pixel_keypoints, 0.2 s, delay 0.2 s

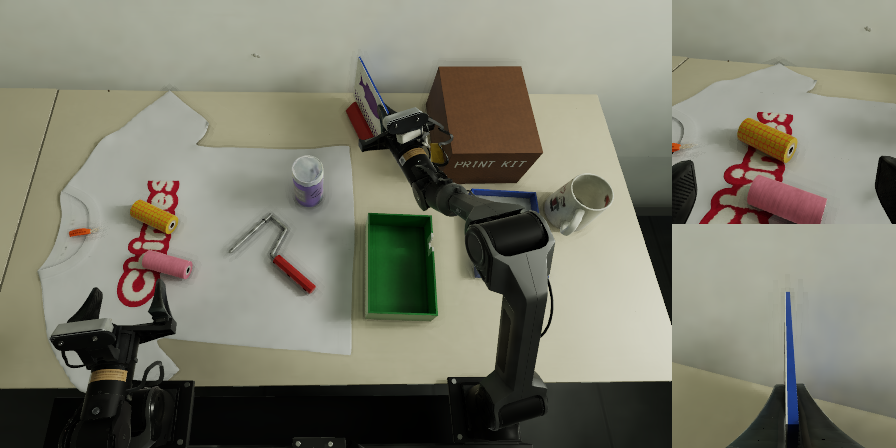R 101 -242 915, -37 -81 46, 93 -32 17, 5. L -340 112 699, -12 -79 60, 99 -13 2, 100. Camera 874, 3 -39 -92

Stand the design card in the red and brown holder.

R572396505543337506551334505 L280711500
